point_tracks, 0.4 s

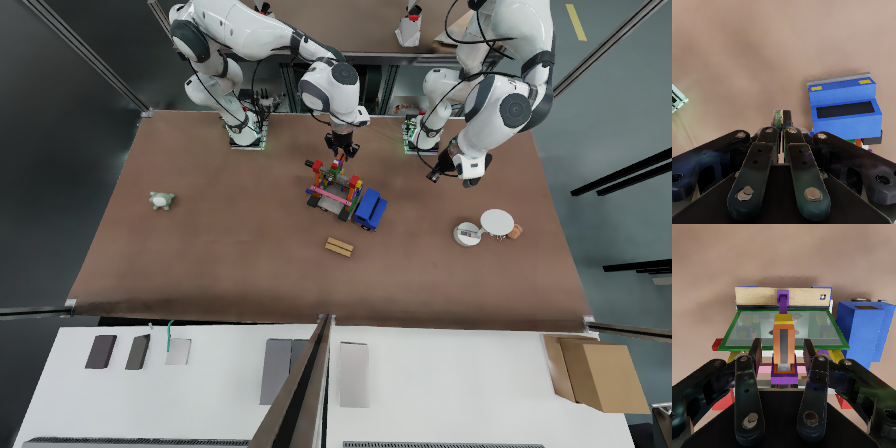R 24 -279 878, 1 31 95, 90 41 -14, 44. L 349 -178 786, -7 18 98, -59 78 -19, 0. Camera 1053, 0 -31 -95
0: (342.5, 136.1, 0.764)
1: (335.0, 153.8, 0.882)
2: (348.9, 159.4, 0.873)
10: (449.3, 160.6, 0.668)
11: (428.7, 178.0, 0.784)
12: (431.4, 174.0, 0.787)

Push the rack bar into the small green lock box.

0: (342.6, 136.4, 0.764)
1: (335.0, 153.9, 0.883)
2: (348.9, 159.6, 0.874)
